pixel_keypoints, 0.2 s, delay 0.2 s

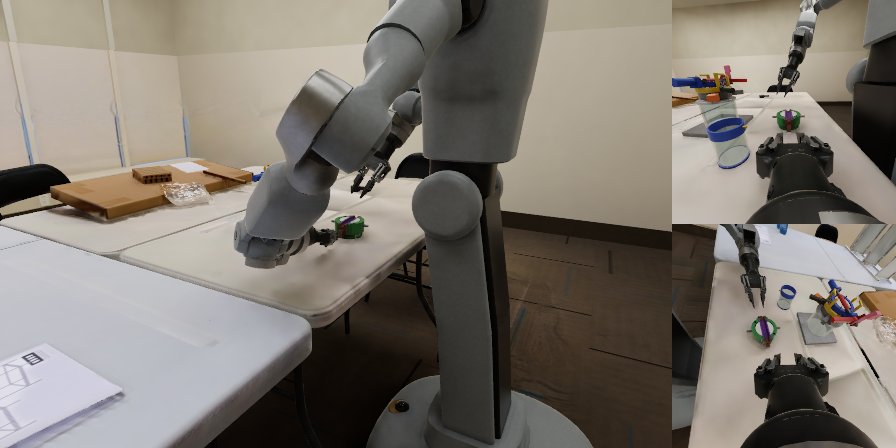R 63 -92 1258, -54 84 -2, -71 -45 54, 32. L -11 26 1080, 43 0 90, 89 13 -43, 31. Camera 371, 0 -96 -29

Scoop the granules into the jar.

R548404516528456519518448517 L472517500506517499486513502
